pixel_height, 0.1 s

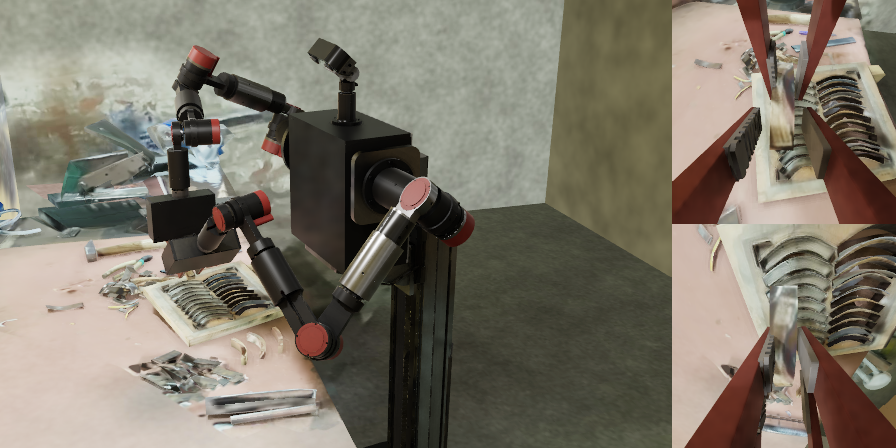R -331 676 1593, 0 100 0, 89 0 46, 16. L -315 675 1557, -37 65 67, 87 0 48, 32. Base. Head -9 49. Camera 814, 0 34 94, 100 0 0

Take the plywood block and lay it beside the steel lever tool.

R185264138500500500484 L189271138500500500468 B500500500 E500499
